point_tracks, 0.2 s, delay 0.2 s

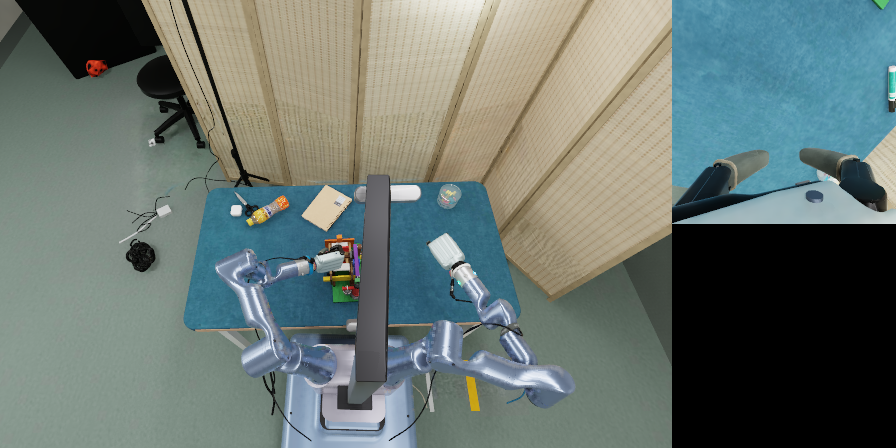R 357 104 1240, 5 19 98, -56 -81 18, 25, tips -6 72 133, -4 121 140, -12 86 85, -30 86 81, -49 91 78. L -17 102 1372, 3 -48 88, 99 13 3, 31, tips -8 68 135, -6 122 142, 5 86 85, 23 87 81, 41 93 78. Camera 1403, -1 -49 -87
0: (445.3, 249.2, 1.122)
1: (440.4, 258.4, 1.236)
2: (432.6, 248.0, 1.244)
3: (-0.006, 0.072, 0.133)
4: (-0.004, 0.121, 0.140)
5: (-0.012, 0.086, 0.085)
6: (-0.030, 0.086, 0.081)
7: (-0.049, 0.091, 0.078)
10: (330.2, 267.9, 1.267)
11: (338.1, 250.8, 1.373)
12: (325.3, 249.1, 1.371)
13: (-0.008, 0.068, 0.135)
14: (-0.006, 0.122, 0.142)
15: (0.005, 0.086, 0.085)
16: (0.023, 0.087, 0.081)
17: (0.041, 0.093, 0.078)

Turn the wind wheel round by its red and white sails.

0: (445.3, 249.2, 1.122)
1: (440.6, 258.8, 1.235)
2: (432.4, 247.7, 1.244)
3: (-0.006, 0.073, 0.133)
10: (330.1, 261.0, 1.290)
11: (337.9, 244.5, 1.396)
12: (325.6, 242.7, 1.394)
13: (-0.008, 0.067, 0.135)
